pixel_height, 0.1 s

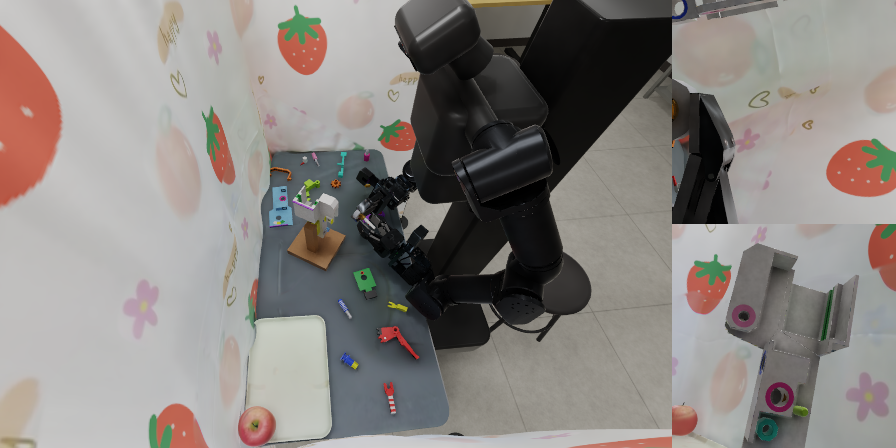R 72 803 587, -68 -26 -69, -30 95 -6, 40. L 95 808 561, -67 -18 72, 68 26 69, 54. Camera 956, 0 83 56, 100 0 0

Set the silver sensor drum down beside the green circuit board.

R359213153500500500460 L364219148500500500499
